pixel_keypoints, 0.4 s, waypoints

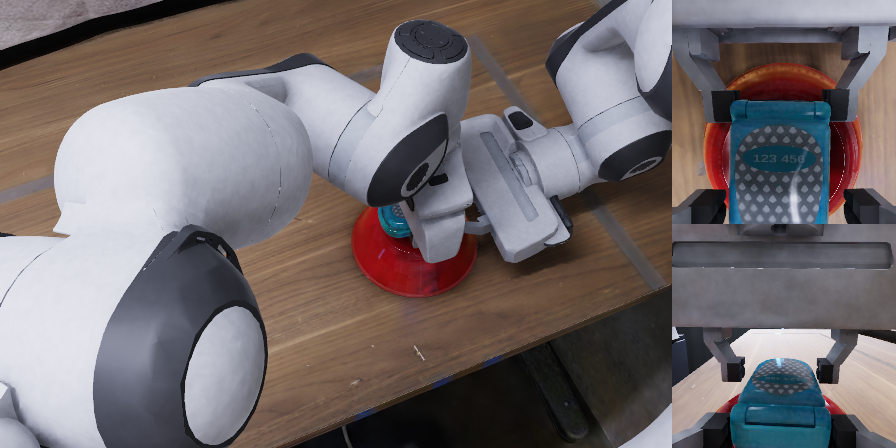R 138 -23 986, -93 35 -3, -32 -80 52, 52. L 87 -15 963, -1 55 84, 31 80 -52, 65. Camera 883, 0 -55 -84

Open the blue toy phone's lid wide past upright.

R698422500620503502600443498 L580390502584519504560445500
